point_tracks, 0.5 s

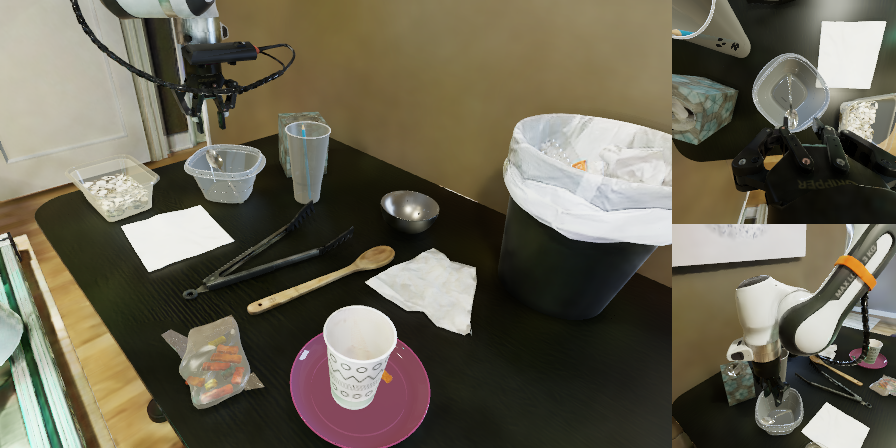R -278 -218 914, -2 86 51, -79 30 -53, 47. Camera 498, 5 -83 -56
0: (203.5, 69.5, 0.853)
1: (225.4, 123.6, 0.932)
2: (196.6, 128.8, 0.896)

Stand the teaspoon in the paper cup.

0: (204.1, 75.9, 0.878)
1: (226.1, 128.2, 0.956)
2: (198.5, 133.7, 0.920)
